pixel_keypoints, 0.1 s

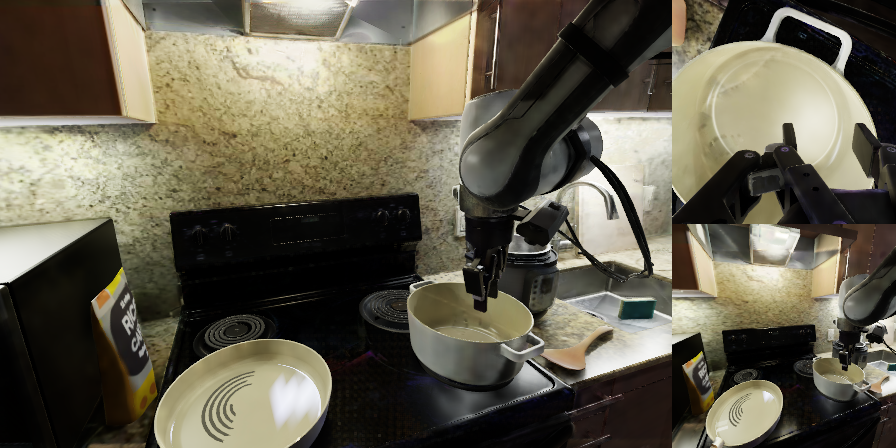R 272 134 596, 13 93 34, -69 33 -64, 46. Camera 534, -3 -97 -26

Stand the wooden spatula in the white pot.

R665514544674593528652615539
